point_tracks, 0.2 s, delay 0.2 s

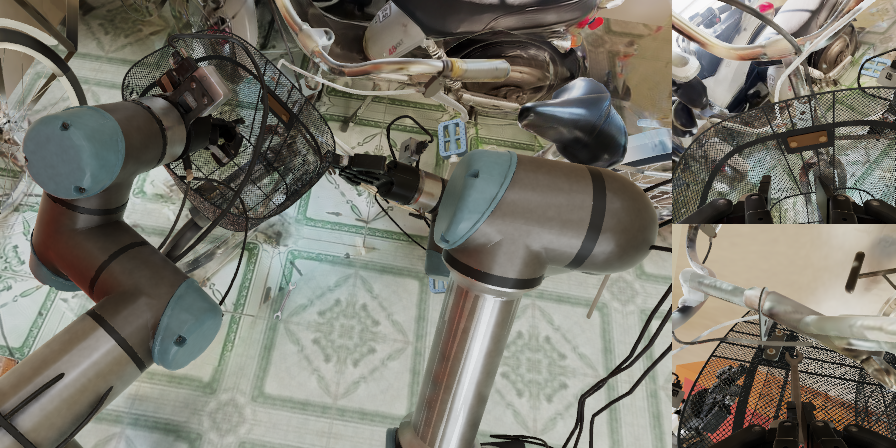R -10 -115 849, -90 -26 -34, -38 14 91, 8. L -161 -164 693, 23 -33 91, 58 80 14, 41. Camera 1304, 2 -46 -89
0: (388.8, 179.2, 0.890)
1: (333.4, 157.4, 0.837)
2: (327.7, 161.5, 0.862)
10: (182.3, 123.0, 0.583)
11: (238.7, 128.9, 0.697)
12: (212.9, 93.8, 0.688)

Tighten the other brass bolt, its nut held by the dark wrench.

0: (416.1, 233.2, 0.903)
1: (358.4, 207.1, 0.899)
2: (357.3, 210.3, 0.918)
10: (137.6, 115.7, 0.521)
11: (215.9, 131.8, 0.632)
12: (181.8, 91.3, 0.632)
